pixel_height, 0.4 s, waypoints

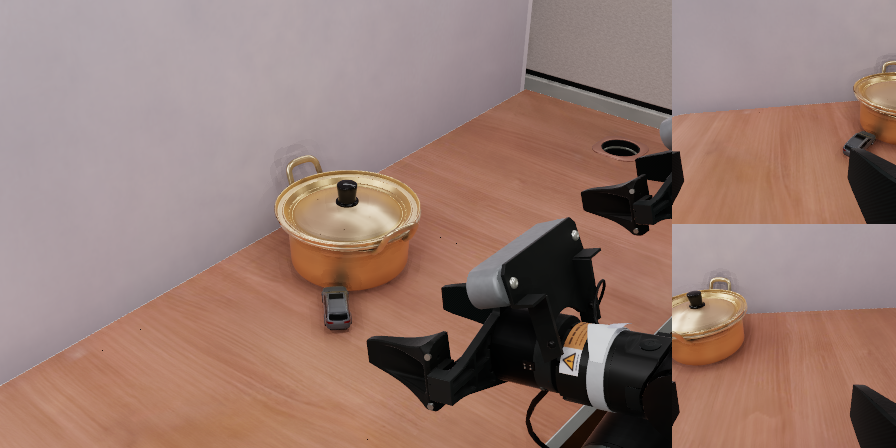R 288 469 832, -67 33 66, 71 3 70, 100. L 61 457 586, -78 23 58, 62 11 78, 100. Camera 615, -1 53 85, 100 2 0

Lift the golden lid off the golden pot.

R625147180485510495479 L414264198490510485490
